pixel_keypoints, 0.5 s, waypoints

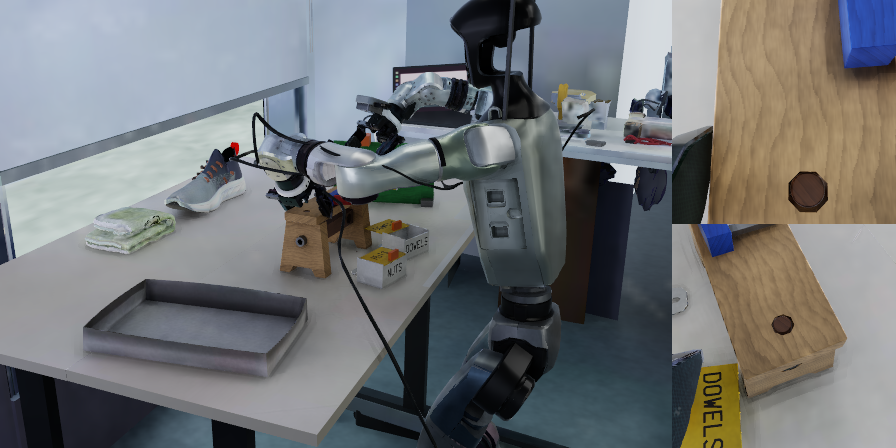R 51 -133 1533, -57 78 -26, -65 -23 73, 82. L -47 -21 1394, 31 55 78, 88 14 -45, 68. Camera 549, 0 -94 -33

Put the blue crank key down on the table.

R566363479531417481514415482 L452426500487487507465481494
